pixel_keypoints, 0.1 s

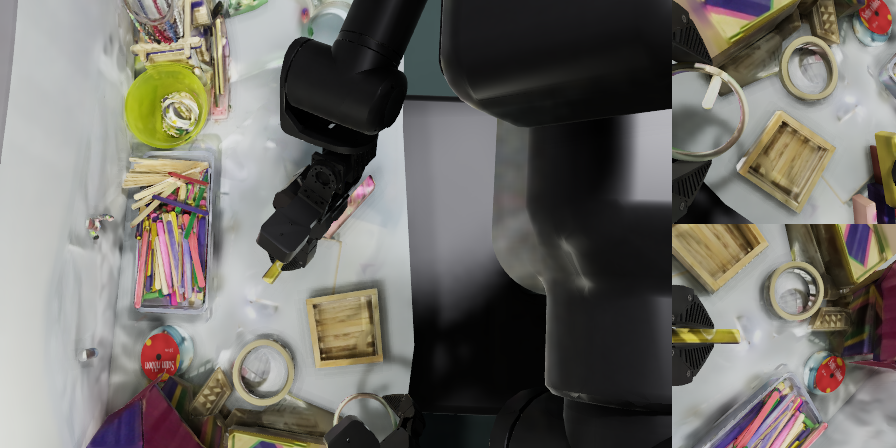R -76 48 1034, -30 52 80, -80 -60 9, 13. L 40 282 993, -23 -10 97, 75 -66 10, 86. Camera 1131, 0 -15 -99

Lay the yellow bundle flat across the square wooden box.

R470485499454557499444544498 L553851500552765499504832501
